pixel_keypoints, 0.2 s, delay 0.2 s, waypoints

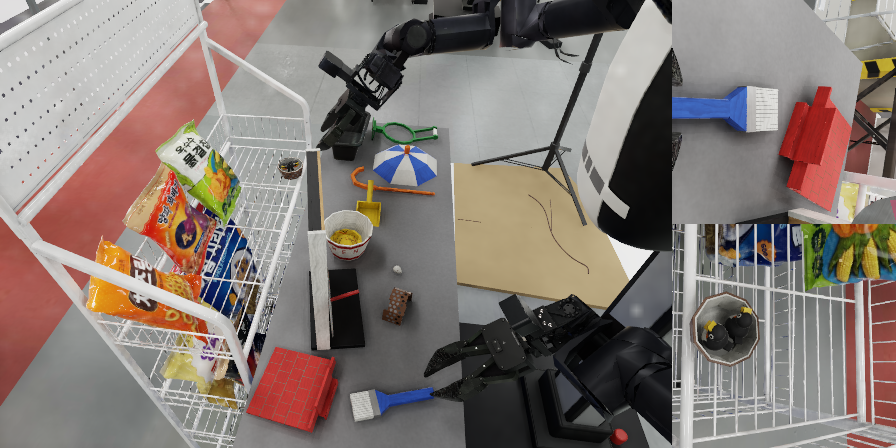R -52 -211 1104, -62 53 58, 10 -68 73, 91. L 169 276 732, -80 52 32, -18 -70 69, 35. Camera 763, -1 -70 -71

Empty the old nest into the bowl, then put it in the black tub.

R504363519467414517473380509 L659693500591716498601756503
